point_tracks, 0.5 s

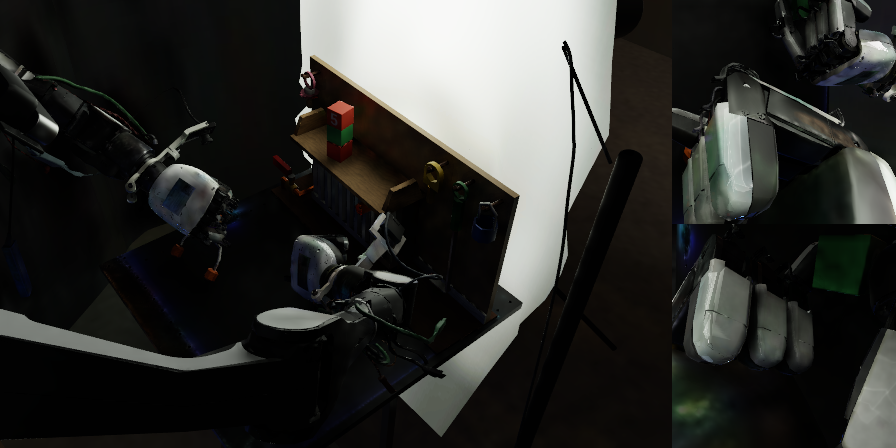R 23 85 1020, 23 46 86, 82 38 -42, 28, tips 37 98 65, 38 43 71, 24 73 2, 39 70 -12, 51 69 -27. L -204 7 1056, 18 53 83, 79 43 -45, 17, tips 12 -96 85, 10 -53 86, 14 -77 23, 30 -77 13, 48 -76 3. Camera 775, 0 -75 -67
0: (332.5, 245.3, 0.917)
1: (337.8, 271.3, 1.030)
2: (363.0, 284.0, 1.010)
3: (0.037, 0.098, 0.065)
4: (0.038, 0.043, 0.071)
5: (0.024, 0.073, 0.002)
6: (0.039, 0.070, -0.012)
7: (0.051, 0.069, -0.027)
10: (184.8, 185.9, 0.956)
11: (220.1, 232.9, 1.048)
12: (204.5, 223.2, 1.064)
13: (0.012, -0.096, 0.085)
14: (0.010, -0.053, 0.086)
15: (0.014, -0.077, 0.023)
16: (0.030, -0.077, 0.013)
17: (0.048, -0.076, 0.003)

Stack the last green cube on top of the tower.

0: (322.0, 208.9, 0.880)
1: (338.0, 242.4, 0.988)
2: (348.6, 247.7, 0.979)
10: (177.4, 186.6, 0.952)
11: (220.2, 221.8, 1.051)
12: (212.3, 216.2, 1.061)
14: (0.010, -0.052, 0.086)
